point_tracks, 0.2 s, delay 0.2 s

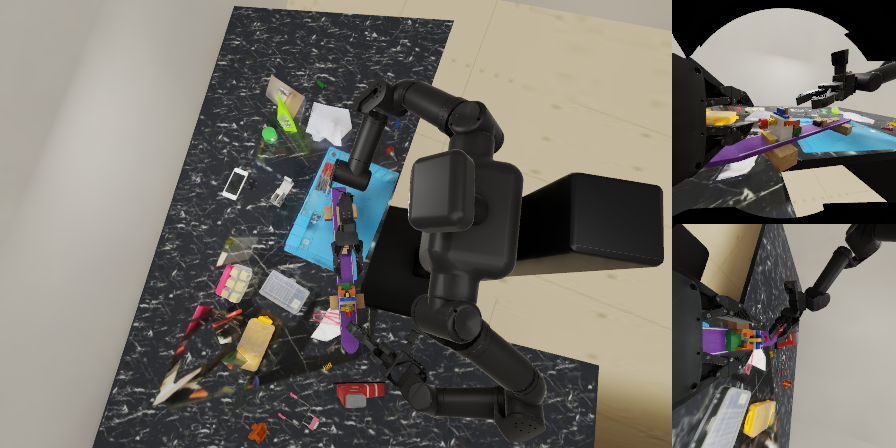R 38 174 1105, 7 99 11, -100 7 -1, 53. L 50 339 1097, -76 -57 33, 24 23 94, 31. Camera 1259, 0 -19 -98
0: (345.0, 240.7, 1.092)
1: (358.3, 275.2, 1.105)
2: (336.5, 276.7, 1.105)
10: (379.8, 350.9, 1.058)
11: (352.4, 325.4, 1.121)
12: (349.5, 326.4, 1.073)

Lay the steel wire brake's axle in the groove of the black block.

0: (343.2, 225.1, 1.090)
1: (356.1, 259.3, 1.113)
2: (334.2, 260.7, 1.111)
10: (366.8, 360.4, 1.020)
11: (340.5, 333.4, 1.091)
12: (337.5, 332.3, 1.044)
